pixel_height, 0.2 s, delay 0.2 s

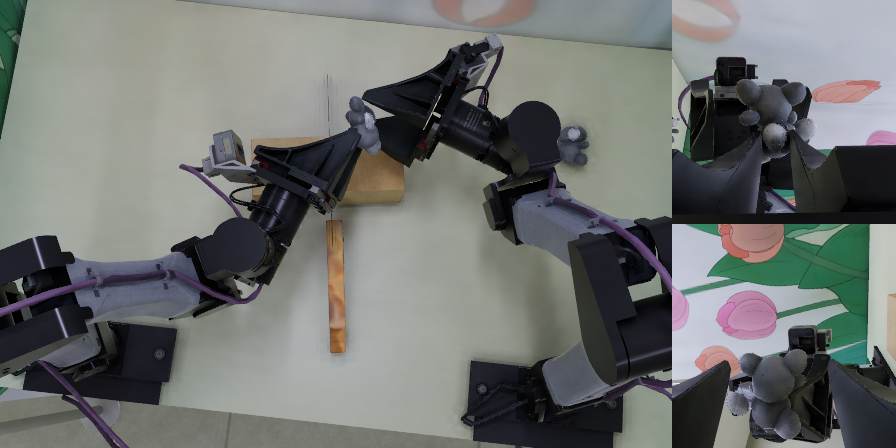R 41 779 297, -90 -4 44, -12 98 -15, 73. L 16 769 257, 45 -6 89, -18 -98 3, 20. Camera 978, 0 98 20, 100 0 0

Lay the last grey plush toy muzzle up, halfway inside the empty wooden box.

R426117192500501493501 L346141208502503503484
